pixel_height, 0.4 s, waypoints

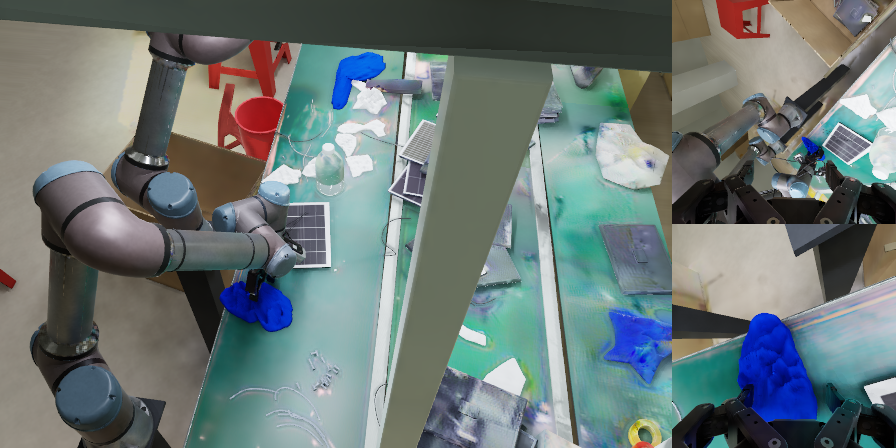R -197 1301 783, -16 93 -34, 39 37 84, 88. L -203 922 1354, -36 53 -77, 75 65 9, 87. Camera 1320, 0 79 61, 100 0 0

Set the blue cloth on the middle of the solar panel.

R261293023500501500467 L263042398500500500501
